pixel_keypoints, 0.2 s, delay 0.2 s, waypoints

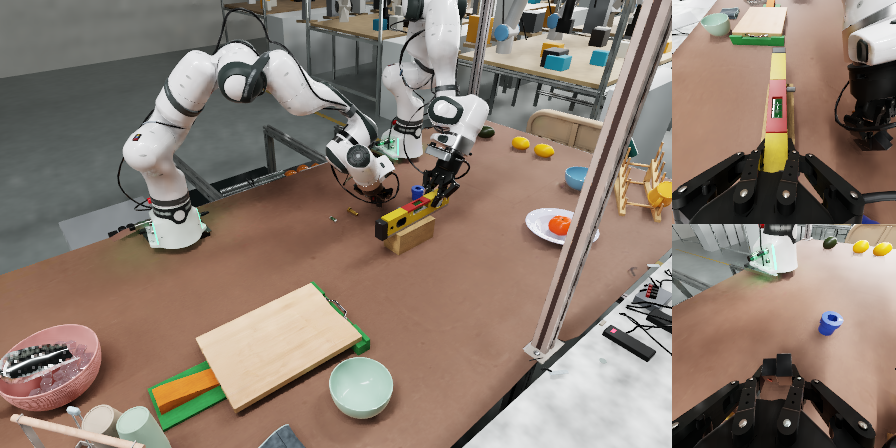R 149 -96 1613, 25 28 93, 94 17 -30, 44. L 306 -73 1453, -42 89 15, -62 -41 67, 33. Camera 857, -1 -84 -55

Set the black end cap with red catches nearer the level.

R537447507541461503546462510 L610417500591465492595468508
